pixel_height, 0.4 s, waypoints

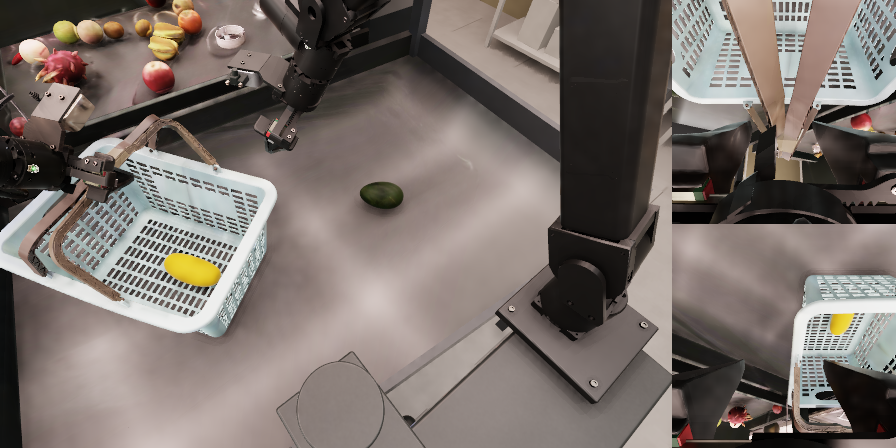R -90 401 456, -43 89 14, -31 0 -95, 77. L -337 396 366, 21 76 62, -95 0 32, 61. Camera 704, 0 82 57, 100 0 0

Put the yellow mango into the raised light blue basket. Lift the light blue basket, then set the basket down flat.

R281134301500499500501 L109179298496499499501
